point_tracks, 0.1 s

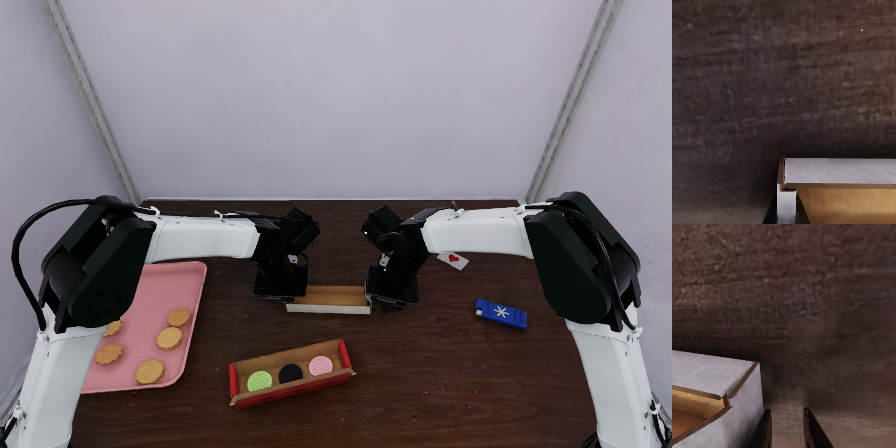R 91 176 798, -23 69 69, 97 23 10, 20. L -102 160 820, 7 56 82, 100 1 -10, 8. Camera 665, 0 -77 -64
0: (399.1, 273.5, 0.716)
1: (370.2, 305.5, 0.796)
2: (388.2, 309.5, 0.800)
10: (277.7, 272.2, 0.722)
11: (295.2, 297.8, 0.819)
12: (282.5, 297.4, 0.822)

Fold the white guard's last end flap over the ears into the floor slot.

0: (415.0, 268.3, 0.712)
1: (370.3, 294.2, 0.783)
2: (390.4, 301.7, 0.798)
10: (279.0, 272.4, 0.722)
11: (290.0, 298.2, 0.821)
12: (280.8, 297.5, 0.821)
